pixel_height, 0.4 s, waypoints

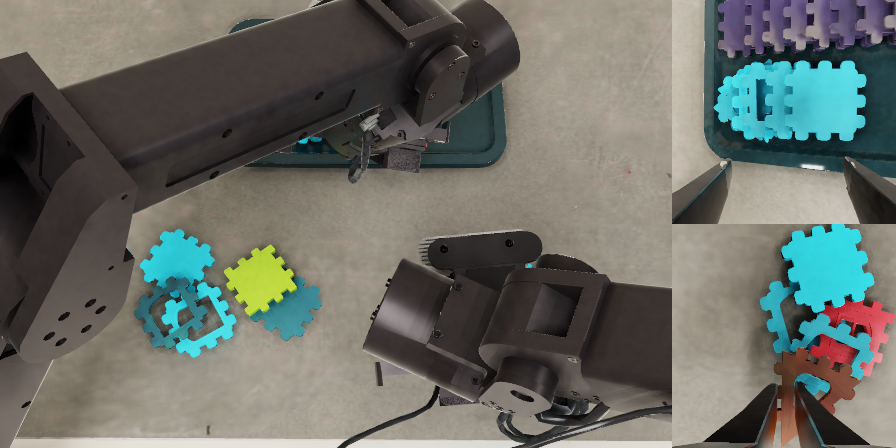R 123 661 149, 9 97 24, 99 -11 6, 10. L -13 647 346, -32 89 33, 94 34 1, 65. Camera 701, 0 93 37, 100 0 0

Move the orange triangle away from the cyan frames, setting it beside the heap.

R571353052495499507490 L279190062505483483501
